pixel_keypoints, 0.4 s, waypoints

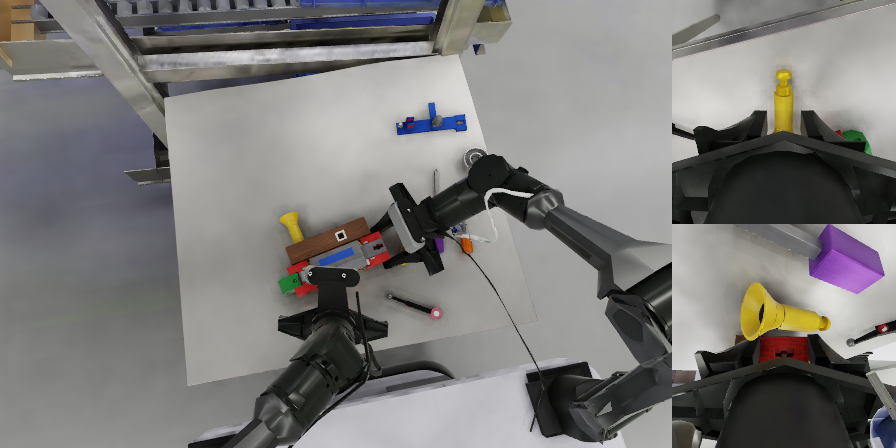R 84 39 747, -66 46 60, 38 89 -26, 50. L -4 151 704, 0 0 100, -100 -6 0, 31. Camera 750, 1 -27 -96

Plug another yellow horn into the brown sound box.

R603485500545523493551544507 L497664521483636517511637517
